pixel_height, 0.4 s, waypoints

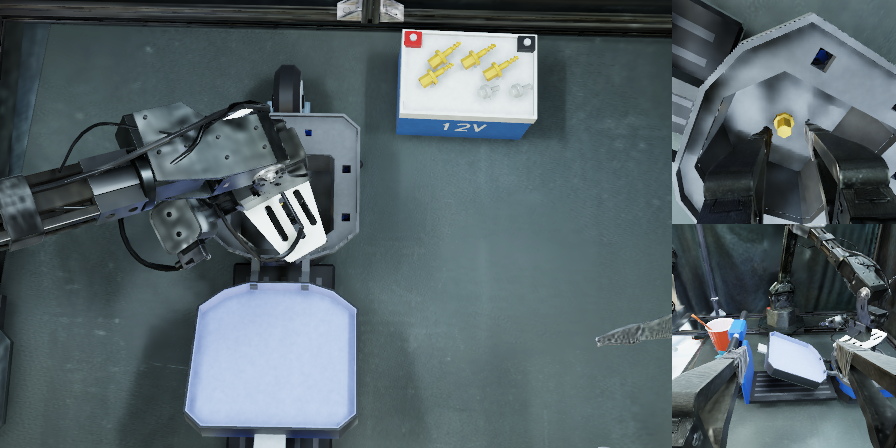R 188 576 -13, -100 -4 3, 3 -1 100, 69. L -59 829 181, 0 100 0, -50 0 87, 26. Camera 883, -1 98 19, 100 1 0

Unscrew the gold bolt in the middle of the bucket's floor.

L286206053500500500501
